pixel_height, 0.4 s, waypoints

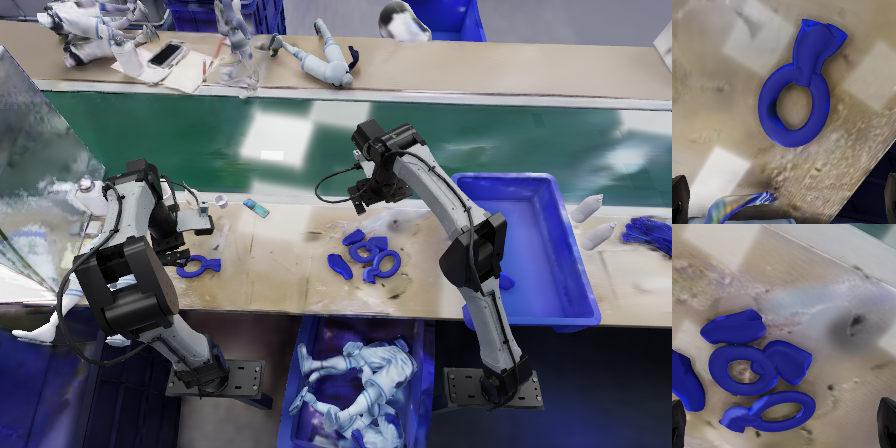R 108 775 499, -4 100 8, 92 1 38, 95. L -369 808 399, -1 100 0, 37 1 -93, 97. Camera 922, 1 87 50, 100 -1 0

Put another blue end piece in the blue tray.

R358216099497476497501 L179245114500500501501
